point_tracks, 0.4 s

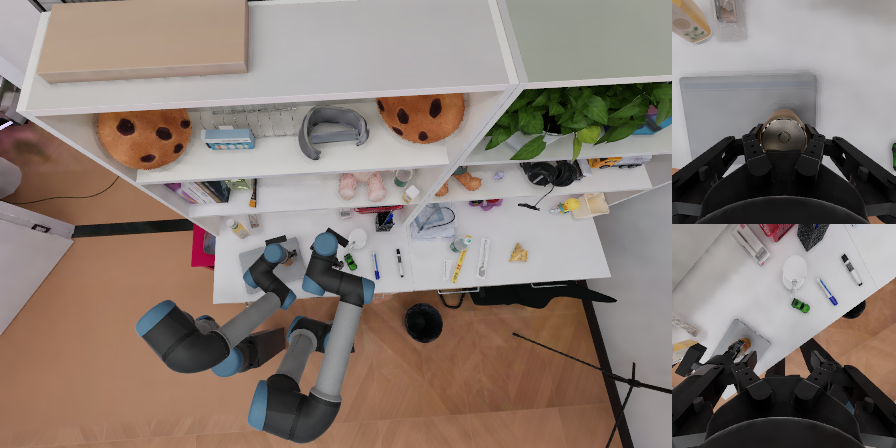R -36 140 1232, -2 28 96, 82 55 -14, 85. L -247 159 1469, -2 17 99, 96 -27 7, 62. Camera 1553, 0 -28 -96
0: (326.7, 253.4, 1.117)
1: (316.4, 251.5, 1.240)
2: (337.7, 266.3, 1.225)
10: (280.6, 255.5, 1.351)
11: (292.8, 254.9, 1.472)
12: (276.2, 259.5, 1.466)

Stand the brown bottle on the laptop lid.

10: (280.6, 255.9, 1.354)
11: (288.6, 256.4, 1.474)
12: (280.1, 258.8, 1.471)
